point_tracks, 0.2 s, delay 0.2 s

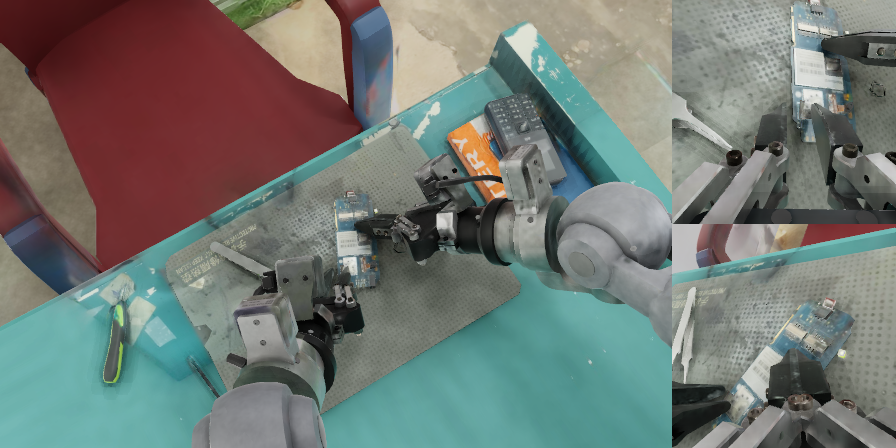R 28 2 815, -77 -3 64, 55 -55 63, 0. L 3 57 790, 20 -40 90, 95 -14 -27, 17. Camera 772, 0 -35 -94
0: (447.0, 228.8, 0.737)
1: (355.2, 230.1, 0.808)
2: (364.1, 220.9, 0.821)
10: (315.0, 328.4, 0.683)
11: (354.1, 271.5, 0.785)
12: (323.4, 275.2, 0.795)

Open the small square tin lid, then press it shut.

0: (450.2, 238.0, 0.752)
1: (360.7, 240.2, 0.824)
2: (369.4, 231.0, 0.836)
10: (316.6, 326.9, 0.681)
11: (355.9, 269.6, 0.783)
12: (324.9, 273.4, 0.793)
